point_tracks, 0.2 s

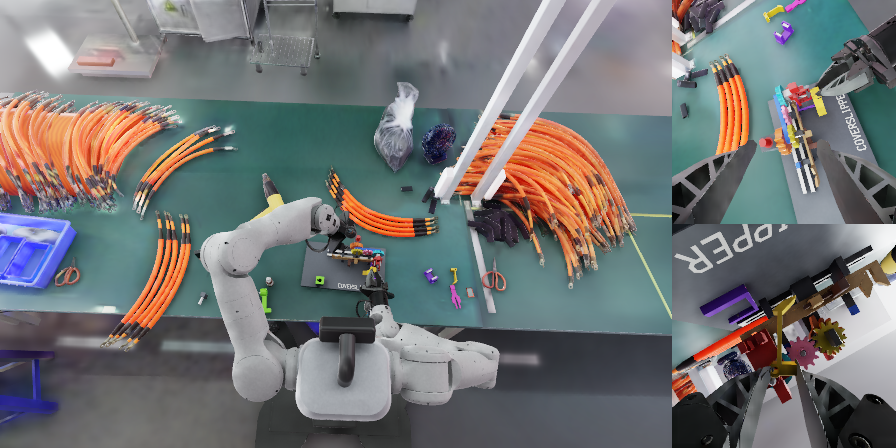R 148 187 1389, -6 -76 65, -86 -29 -42, 25. L 58 56 1271, 47 32 82, -35 92 -16, 59. Camera 1395, 1 -48 -88
0: (378.0, 298.8, 1.312)
1: (378.3, 272.7, 1.399)
2: (369.1, 270.1, 1.380)
10: (336.4, 229.2, 1.173)
11: (348.4, 249.8, 1.265)
12: (355.8, 229.5, 1.277)

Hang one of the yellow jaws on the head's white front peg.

0: (377.8, 297.8, 1.314)
1: (375.6, 271.2, 1.396)
2: (371.5, 270.0, 1.388)
10: (336.3, 229.2, 1.173)
11: (348.3, 249.8, 1.265)
12: (355.8, 229.5, 1.277)
